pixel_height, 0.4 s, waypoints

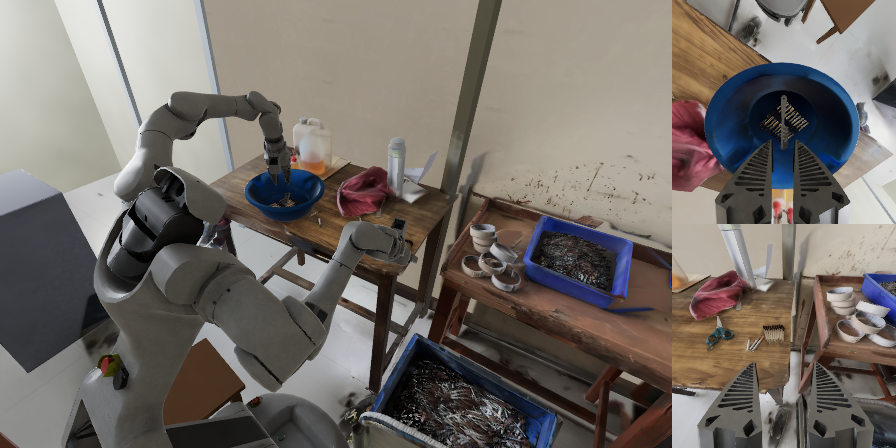R 229 775 900, 33 69 64, 88 1 -47, 97. L -227 686 1273, -1 94 35, -100 0 -1, 37. Camera 850, 0 58 82, 100 0 0

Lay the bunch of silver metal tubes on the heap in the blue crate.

R401238062489486505501 L282182164500500500501
